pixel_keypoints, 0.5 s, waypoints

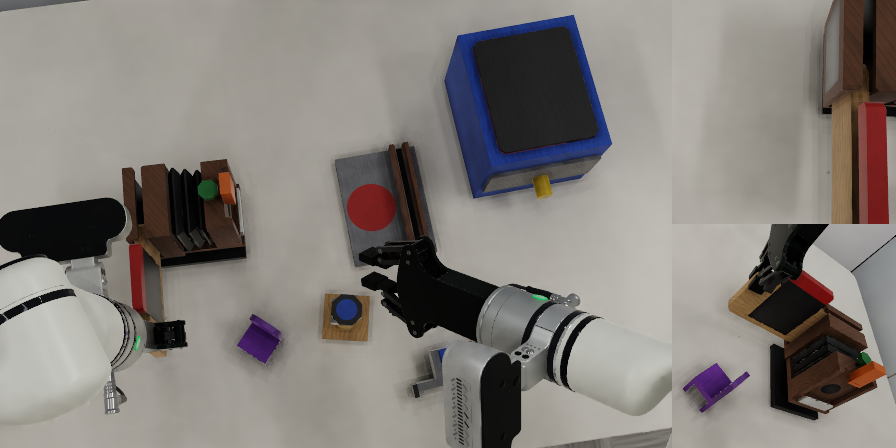R 38 42 763, -68 -25 69, -11 -90 -42, 20. L -182 114 810, -1 17 99, 99 -13 3, 11. Camera 921, 0 -26 -97

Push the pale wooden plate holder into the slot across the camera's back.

R645631500543594499539543501 L286674508326668508305673508
